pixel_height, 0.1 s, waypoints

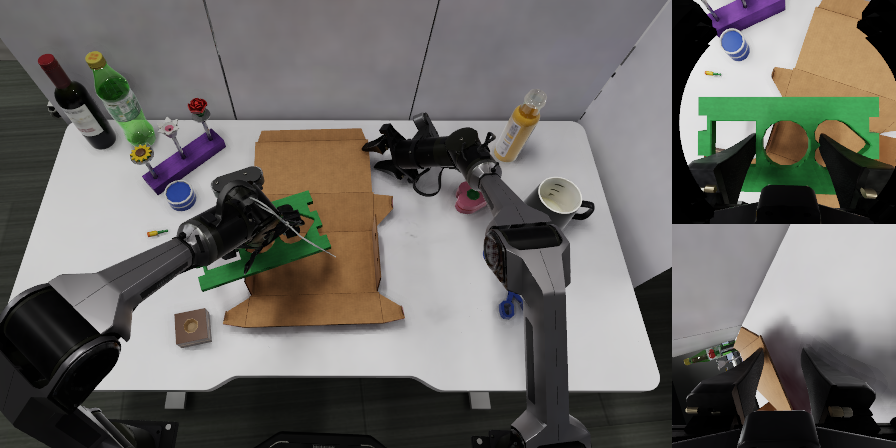R 86 815 580, -70 60 38, 49 79 -36, 47. L -133 730 348, -11 95 29, 94 0 35, 82. Camera 853, 0 89 45, 100 0 0

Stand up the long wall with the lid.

R375155039499499502501 L294240107500523500494
